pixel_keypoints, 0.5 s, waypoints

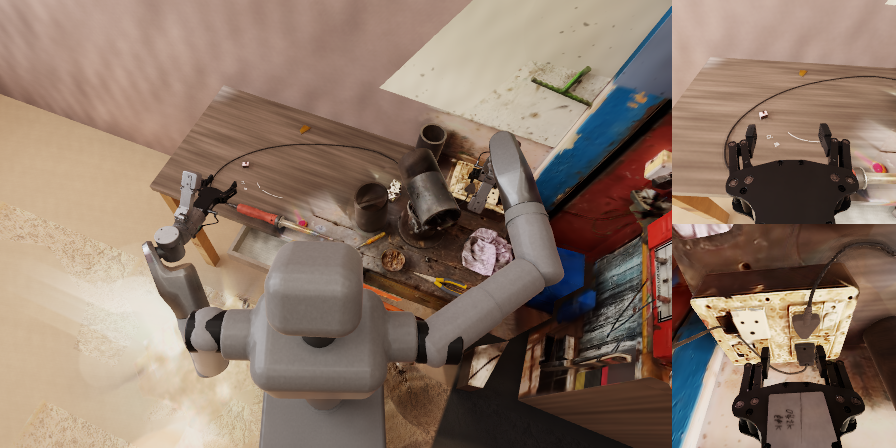R 465 -133 1286, 12 19 97, -91 -38 18, 51. L -336 -121 1181, 32 -69 65, 95 27 -17, 70. Camera 1197, 2 -46 -89

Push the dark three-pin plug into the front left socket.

done
